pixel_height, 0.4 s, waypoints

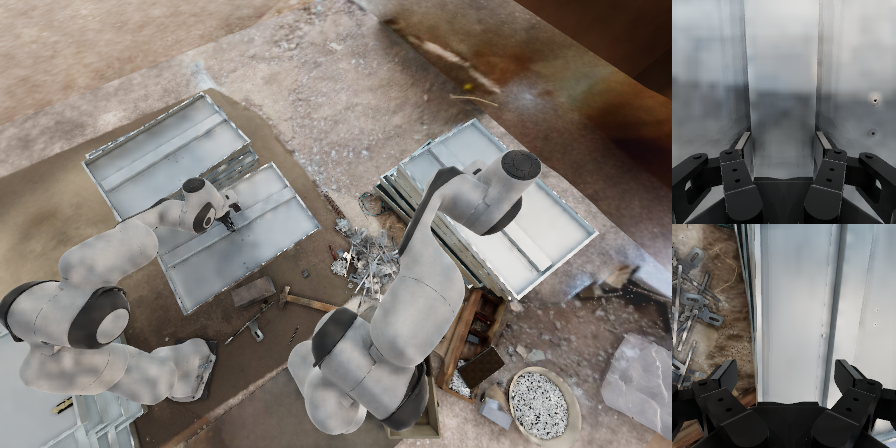R 429 714 333, 24 96 17, 79 -29 54, 85. L -467 1031 403, -2 100 -3, 56 -1 -83, 53. Camera 1171, 0 93 36, 100 0 0

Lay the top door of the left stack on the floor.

R473208457500500499499 L235229071503505498460
